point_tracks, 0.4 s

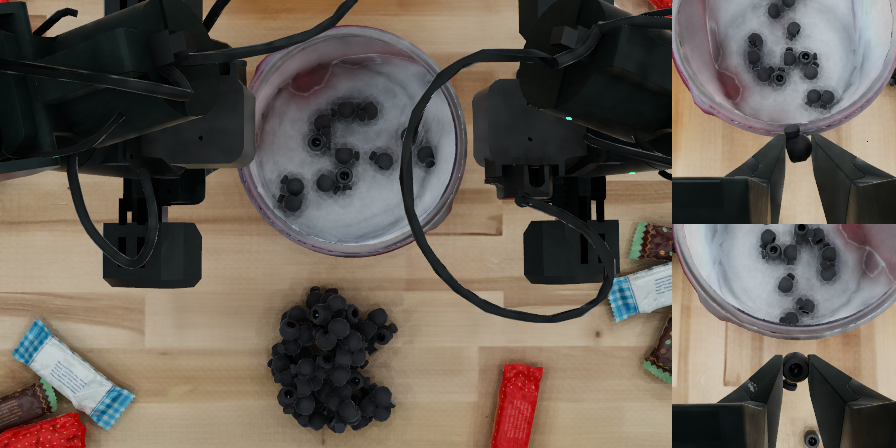R 115 -55 618, -46 2 89, -2 -100 2, 13. L -82 -54 604, 45 2 89, 0 100 -2, 14. Camera 713, 1 -2 -100
0: (631.2, 123.8, 0.512)
1: (501.3, 168.5, 0.618)
2: (500.4, 121.3, 0.618)
10: (93.2, 124.3, 0.497)
11: (216.0, 169.5, 0.604)
12: (216.2, 120.3, 0.604)

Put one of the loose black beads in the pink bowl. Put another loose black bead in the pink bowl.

0: (613.6, 119.2, 0.502)
1: (477.5, 155.7, 0.605)
2: (476.9, 126.5, 0.606)
10: (110.9, 120.8, 0.488)
11: (241.2, 156.7, 0.592)
12: (241.3, 126.8, 0.592)
